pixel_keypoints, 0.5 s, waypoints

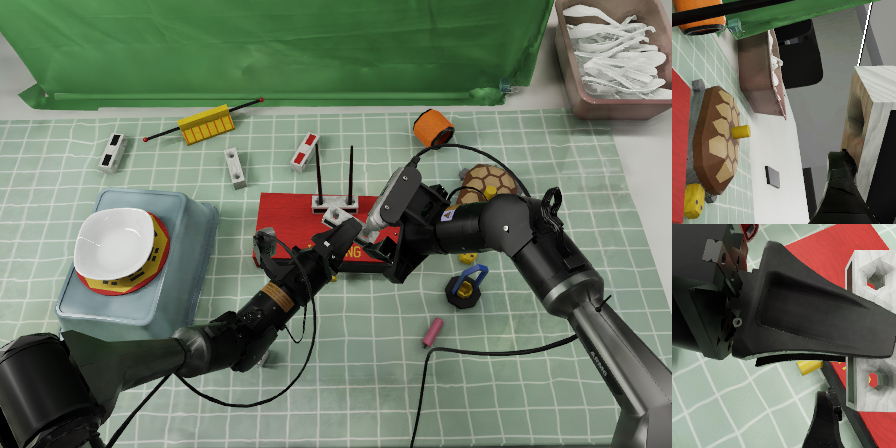R 63 15 694, -56 8 82, 47 -79 40, 50. L 18 10 733, 65 -67 37, 15 -37 -92, 26. Camera 848, -2 -45 -89

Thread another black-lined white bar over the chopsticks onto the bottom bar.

R618507483541549486565485488 L457598502513506516511514484
